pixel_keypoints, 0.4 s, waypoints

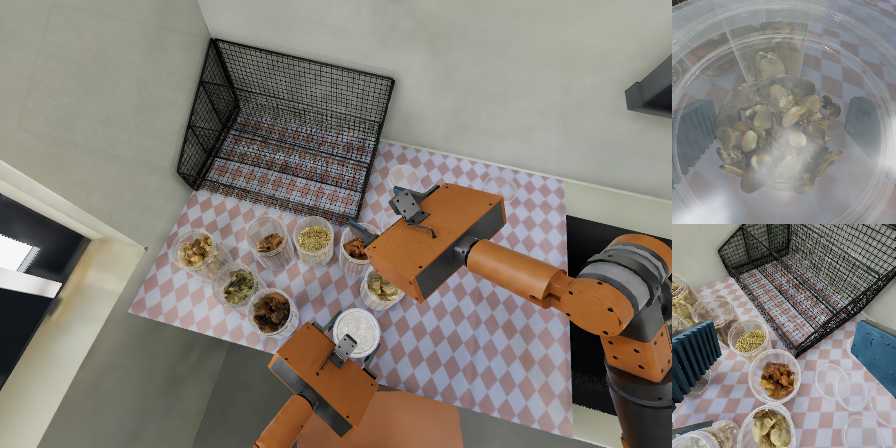R 68 -19 488, -50 -31 81, 77 -59 26, 88. L 36 212 595, 48 -29 83, 77 59 -24, 82. Camera 704, 1 -39 -92

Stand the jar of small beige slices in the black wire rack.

R607626630534595617579546604 L487729500539689501499639499
